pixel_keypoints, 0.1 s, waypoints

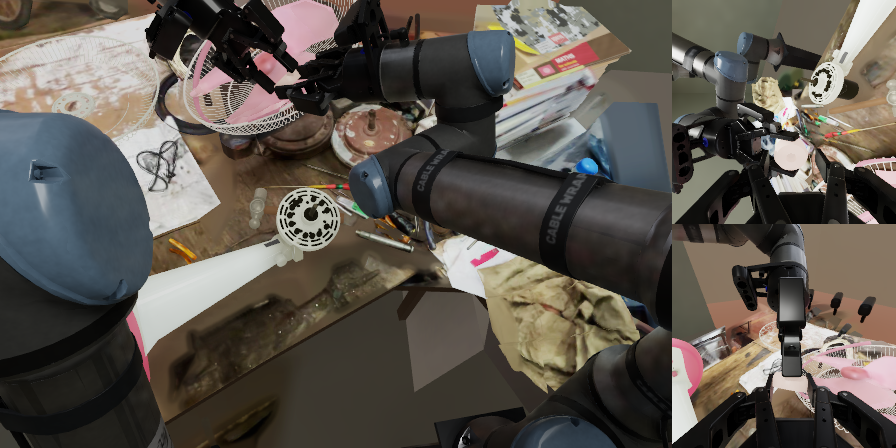R -75 -222 630, -87 -9 48, 35 -79 50, 46. L -86 -229 627, 72 57 39, -59 22 77, 64. Camera 746, 7 -51 -86

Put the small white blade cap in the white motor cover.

R572268453497296492503281460 L362162470412279480434253482
